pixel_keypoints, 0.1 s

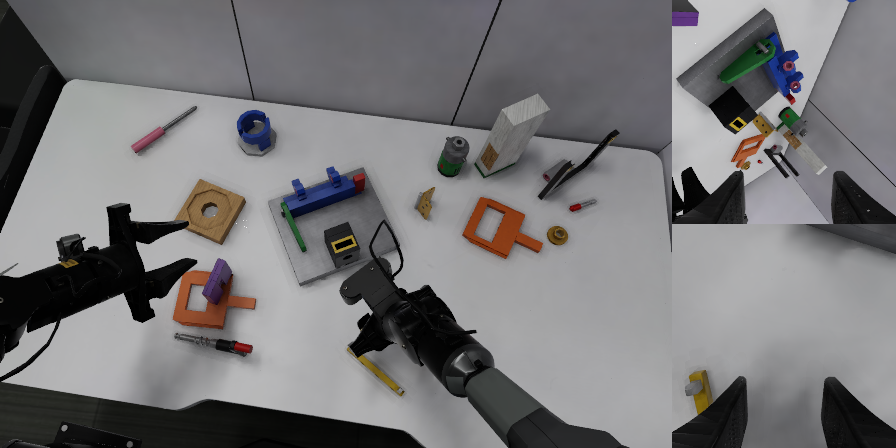R 70 146 805, -14 13 98, 80 -57 19, 38. L -202 27 665, 60 -29 74, -10 -95 -29, 45. Camera 870, 0 -38 -92

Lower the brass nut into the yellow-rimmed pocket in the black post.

R582647491547661493578623492 L257582500340498501350564499
